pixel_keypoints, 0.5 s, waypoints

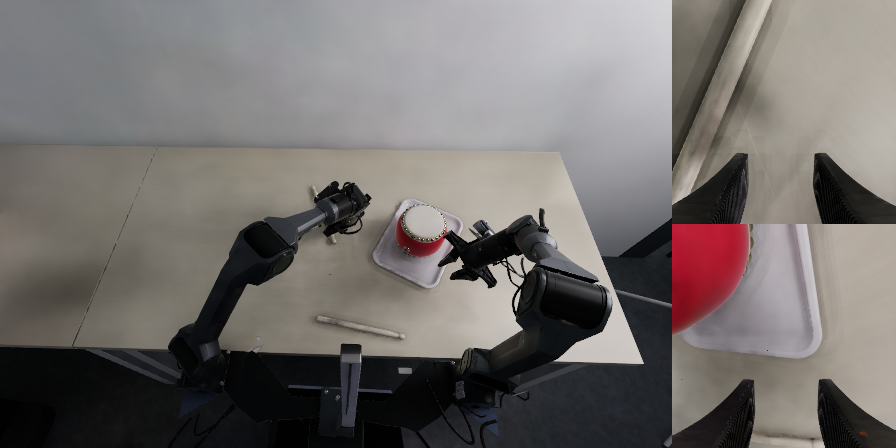R 287 112 904, -48 42 77, 67 74 1, 36. L 27 -9 1051, -5 21 98, 74 -65 18, 37. Camera 917, -1 -55 -84

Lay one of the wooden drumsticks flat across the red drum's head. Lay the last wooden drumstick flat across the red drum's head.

R616562491575590480596597502 L499491507497481505482488506
